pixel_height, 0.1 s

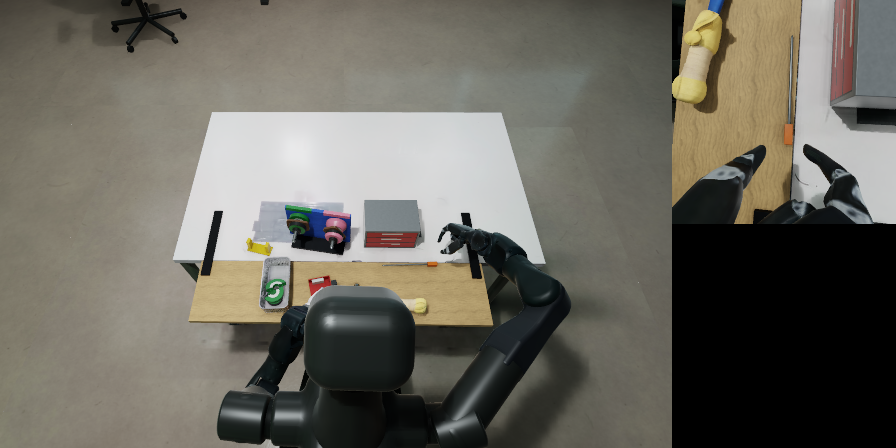R 323 1123 622, -38 92 -9, -4 8 100, 32, tips 8 89 174, 9 141 188, -5 90 119, -23 94 124, -42 95 121. L -3 1247 442, 27 95 -16, 47 2 88, 50, tips -14 103 166, -14 176 173, 1 110 113, 22 112 112, 38 116 113. Camera 1257, -1 85 53, 100 1 0

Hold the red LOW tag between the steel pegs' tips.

R441246135500500500498t500500500i500501500l500500500 L341314008499500500484t500502500i500494500l500500500
